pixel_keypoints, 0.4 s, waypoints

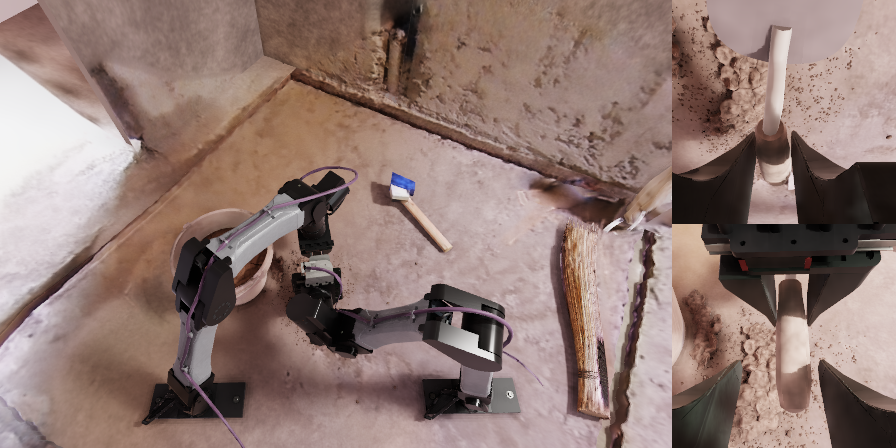R -49 122 938, -13 -69 71, 99 -12 7, 57. L -48 74 967, 0 34 94, 99 -14 5, 25. Camera 965, -1 -56 -83

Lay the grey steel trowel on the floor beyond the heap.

R489636516466580517500572516 L478524498486544497477545499
